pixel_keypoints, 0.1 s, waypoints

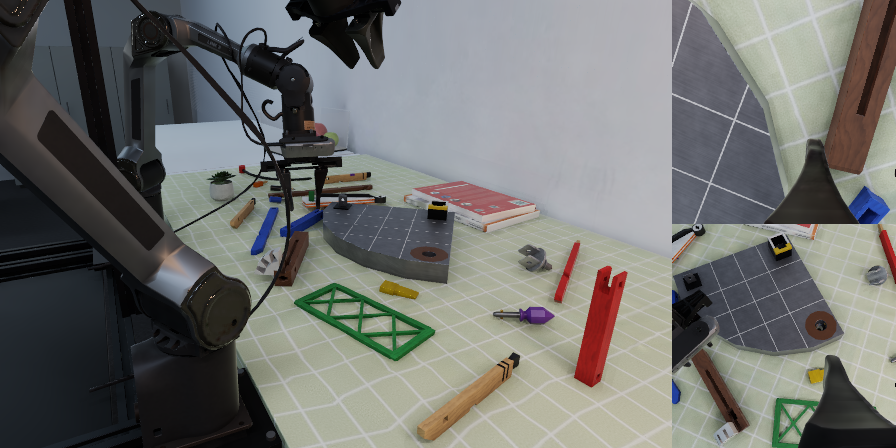R 34 -206 546, 43 51 74, 77 23 -60, 31. L -57 -38 813, 7 99 12, -100 7 -6, 40. Camera 337, 0 -94 -34

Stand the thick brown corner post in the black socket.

R484124500513249498543249502 L463387496446487496482487490
